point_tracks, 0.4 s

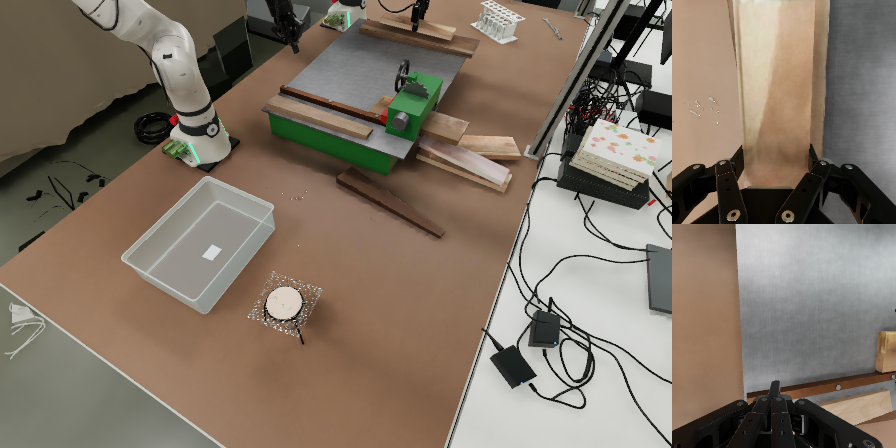R -136 -588 1232, 28 69 67, 83 17 -53, 0. L 330 -802 1480, 0 58 81, -45 72 -52, 71. Camera 868, -1 -60 -80
0: (282.0, 10.8, 1.151)
1: (293.4, 49.5, 1.237)
2: (298.0, 49.0, 1.226)
10: (423.2, -6.7, 1.383)
11: (413.7, 30.9, 1.457)
12: (421.3, 20.9, 1.504)

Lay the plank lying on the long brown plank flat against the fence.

0: (282.1, 10.8, 1.151)
1: (293.4, 49.5, 1.237)
2: (298.0, 49.0, 1.226)
10: (395.4, -10.3, 1.395)
11: (389.4, 25.1, 1.478)
12: (394.3, 19.8, 1.505)
